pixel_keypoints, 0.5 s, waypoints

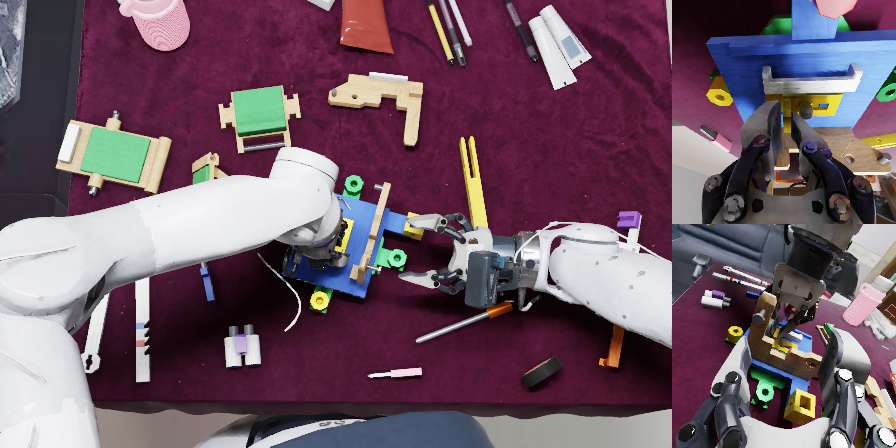R 94 34 1214, -100 -8 1, 8 -99 -14, 69. L -5 34 1290, 17 27 95, 28 -94 22, 7. Camera 1326, 0 -24 -97

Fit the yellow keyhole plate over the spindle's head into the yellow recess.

R657549500566589500572488500 L479510499497533498493554500
